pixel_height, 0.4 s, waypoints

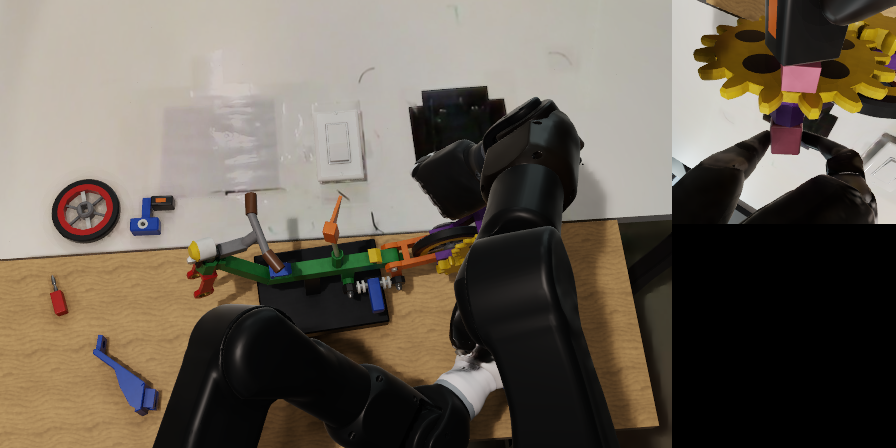R 172 939 397, 32 85 41, -86 44 -25, 22, tips 15 90 168, 14 129 188, 6 91 124, -8 97 116, -31 110 118. L 177 909 295, -4 -24 97, 86 48 15, 17, tips -11 101 162, -12 143 169, -3 110 116, 11 112 111, 35 114 109. Camera 1118, 0 94 35, 100 0 0

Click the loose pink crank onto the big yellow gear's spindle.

R477193177501499491478t500499500i500500500 L486262208501499501483t500500500i500501500
